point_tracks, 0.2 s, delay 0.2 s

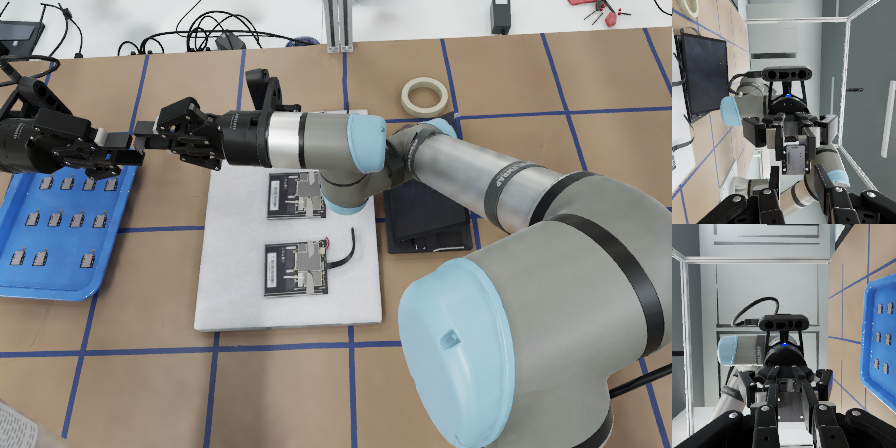R -258 -122 597, -100 -5 8, 5 42 91, 24. L -281 -100 587, 100 5 -8, -5 -41 -91, 34. Camera 778, -5 -41 -91
0: (234.2, 138.2, 0.587)
1: (141.8, 125.5, 0.577)
2: (155.9, 144.7, 0.616)
10: (45.5, 147.0, 0.596)
11: (118.7, 138.4, 0.563)
12: (138.1, 160.9, 0.611)

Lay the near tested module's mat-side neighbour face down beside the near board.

0: (234.5, 138.0, 0.588)
1: (146.2, 130.8, 0.588)
2: (152.6, 139.5, 0.606)
10: (42.5, 147.1, 0.598)
11: (115.2, 138.2, 0.563)
12: (135.1, 161.0, 0.613)
